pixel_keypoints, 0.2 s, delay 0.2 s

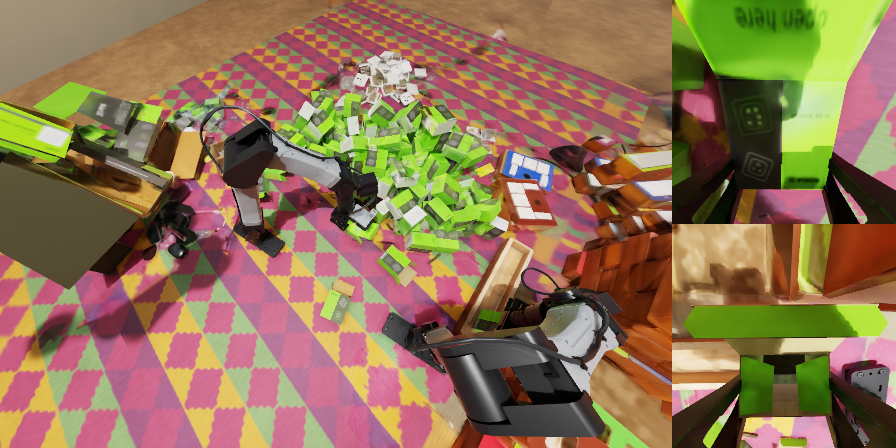R 453 281 548, 14 55 82, -65 68 -34, 68. L 45 -10 762, 12 51 85, -55 75 -37, 69. Camera 711, 0 -44 -90

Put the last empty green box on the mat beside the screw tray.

R676634553667638517655672526 L508464480506506483517484479
